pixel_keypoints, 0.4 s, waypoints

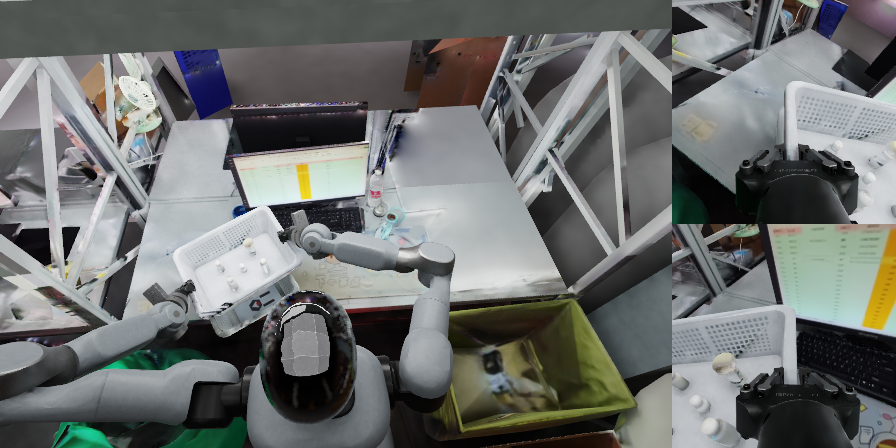R -207 29 1316, -49 -6 87, 83 -35 44, 21. L -508 202 1203, -20 -19 96, 79 -61 4, 19. Camera 1316, 0 -57 -82

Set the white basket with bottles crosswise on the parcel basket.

R454519504440515507444513500 L342608503353585502348591503
